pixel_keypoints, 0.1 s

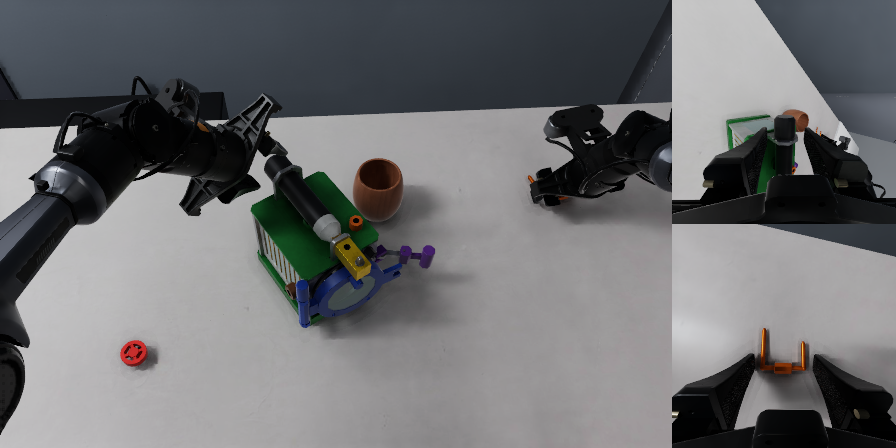R 350 -54 906, -12 19 97, 96 -21 16, 77. L -92 -75 722, 42 2 91, 63 -72 -27, 48. Camera 719, 0 -59 -81

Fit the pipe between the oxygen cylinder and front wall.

R768415500708453504741442496 L363381487439378490414425485
